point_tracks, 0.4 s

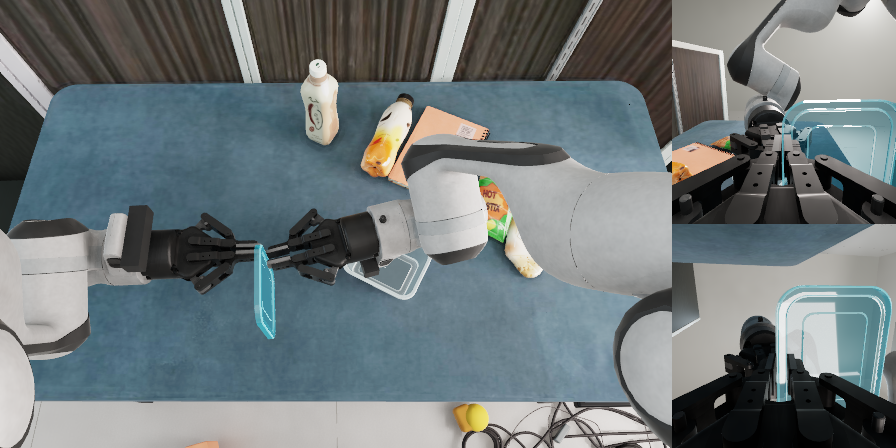R -90 52 740, -97 24 -8, 25 88 -41, 10. L -132 41 711, 100 -4 0, 4 91 -41, 2. Camera 873, -2 -41 -91
0: (352.2, 238.8, 0.750)
1: (276.9, 248.5, 0.746)
2: (280.7, 265.9, 0.734)
10: (170.1, 254.1, 0.712)
11: (248.8, 257.9, 0.707)
12: (249.4, 244.1, 0.716)

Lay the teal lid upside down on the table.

0: (350.7, 239.1, 0.749)
1: (274.1, 244.4, 0.747)
2: (280.3, 271.5, 0.728)
10: (172.0, 255.1, 0.712)
11: (250.4, 259.8, 0.707)
12: (251.2, 247.1, 0.715)
